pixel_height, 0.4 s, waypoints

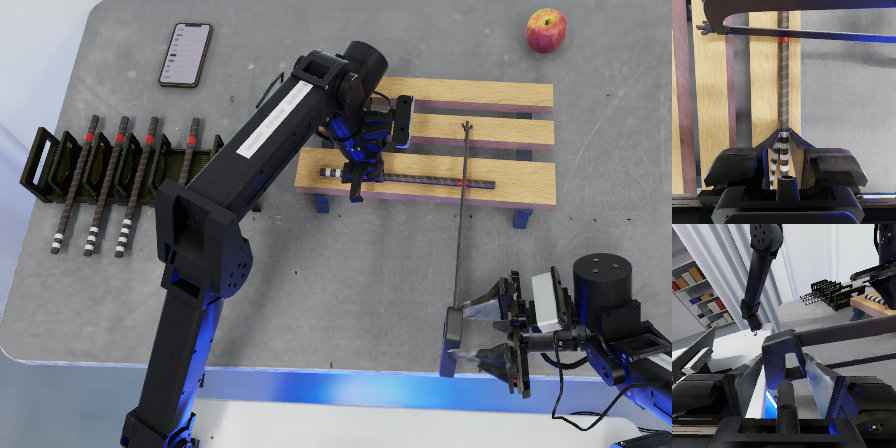R 91 747 176, -97 23 3, 11 33 94, 56. L -5 780 436, 29 96 -4, -14 0 -99, 12. Camera 863, -8 91 41, 100 9 0

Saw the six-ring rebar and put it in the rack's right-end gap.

R461284112497501500459 L377176082499500501488
